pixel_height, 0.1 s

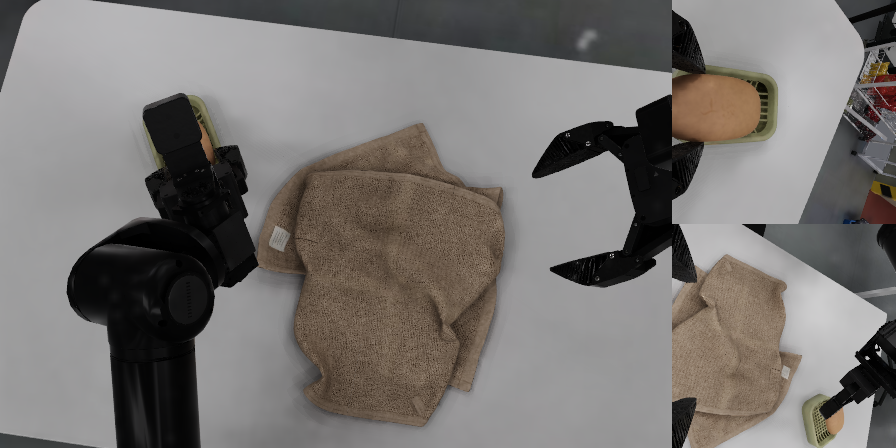R 199 776 258, -67 74 -5, -11 -3 99, 92. L -176 938 392, -24 74 63, 93 -1 37, 57. Camera 1009, 0 95 32, 100 0 0

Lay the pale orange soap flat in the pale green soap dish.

R537224233 L191160066500500501459
